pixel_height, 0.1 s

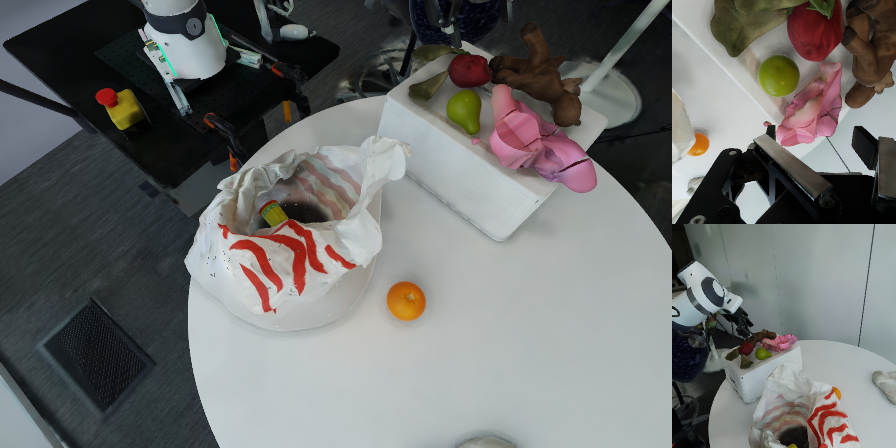R 226 298 487, 42 85 -32, 90 -34 28, 75. Camera 614, 0 89 45, 100 0 0

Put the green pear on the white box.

R475023328499500500499
